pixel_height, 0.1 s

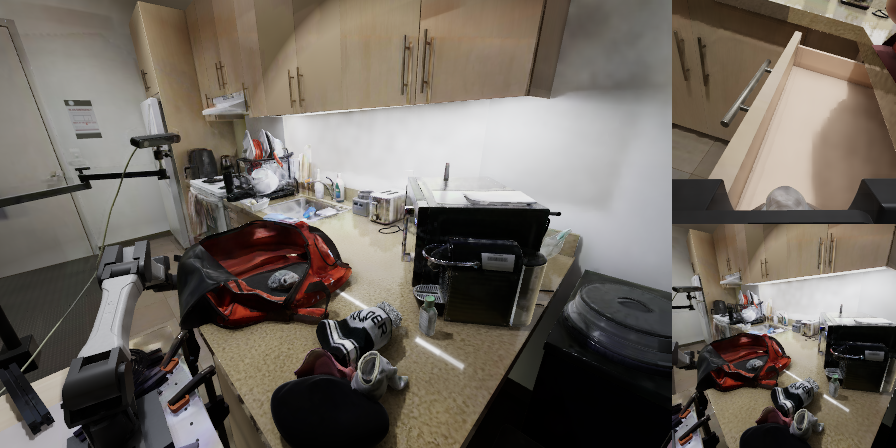R -531 603 922, 59 36 72, 81 -19 -56, 31. Camera 689, -1 35 94, 100 4 0

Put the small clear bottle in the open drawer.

R209289089501499500487
